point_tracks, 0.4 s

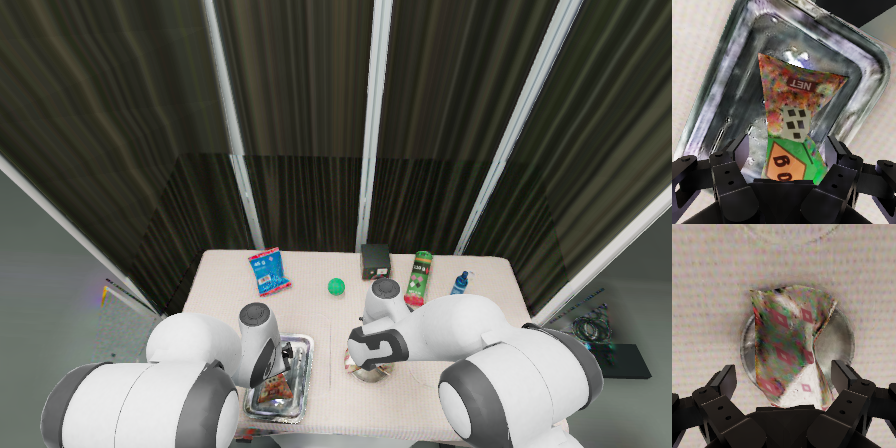R 113 376 1105, -2 68 74, -4 74 -68, 85. L -190 423 1058, -2 67 74, -92 28 -27, 68. Camera 1149, 2 -67 -74
0: (376.8, 327.7, 1.017)
1: (372.2, 329.8, 1.140)
2: (373.2, 362.7, 1.069)
10: (266.4, 350.6, 0.969)
11: (257.0, 372.8, 1.046)
12: (285.8, 361.2, 1.070)

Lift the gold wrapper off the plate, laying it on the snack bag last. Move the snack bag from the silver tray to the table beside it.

0: (374.9, 333.6, 1.037)
1: (371.1, 335.0, 1.161)
2: (371.7, 367.5, 1.090)
10: (267.2, 353.9, 0.987)
11: (257.9, 375.6, 1.064)
12: (286.2, 364.1, 1.088)
